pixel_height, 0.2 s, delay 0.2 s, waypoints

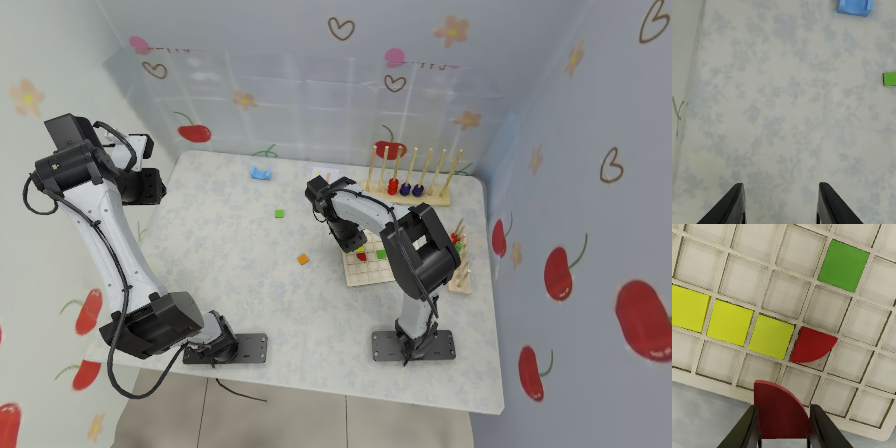R 37 840 426, 22 97 8, 46 -3 -89, 24. L -384 589 422, -2 86 51, 100 1 2, 34. Camera 914, -1 87 50, 100 1 0

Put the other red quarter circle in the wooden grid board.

R374241077499515506494 L153190325500501501499
